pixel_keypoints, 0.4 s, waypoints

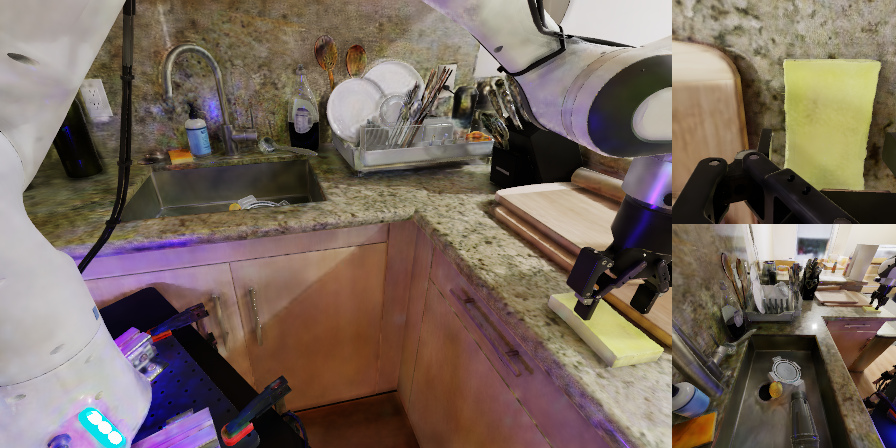R 372 119 450, 1 88 48, -99 7 -11, 82. Camera 366, -1 -87 -49

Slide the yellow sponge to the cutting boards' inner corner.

R802539523797642521733653523
